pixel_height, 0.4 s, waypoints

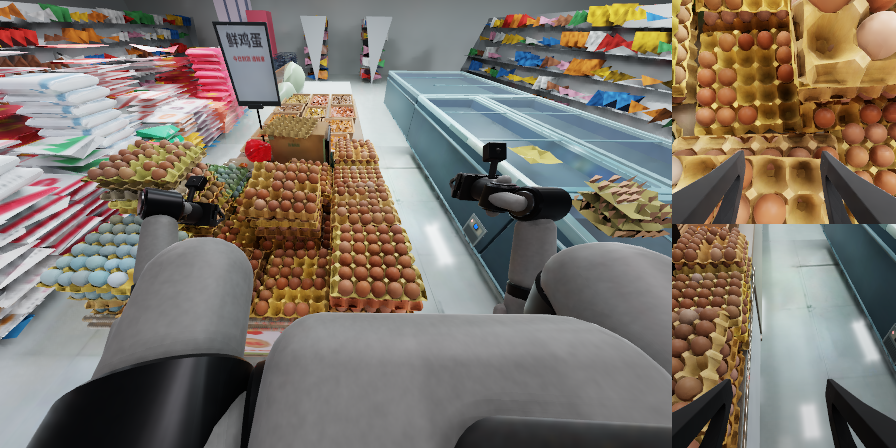R 384 317 482, 8 41 91, 100 0 -8, 59. L -397 432 450, 5 76 64, 100 0 -8, 48. Base. Camera 738, 0 72 70, 100 -1 0

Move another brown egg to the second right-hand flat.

R463183421500500500501 L187247212477495499499 B500500500
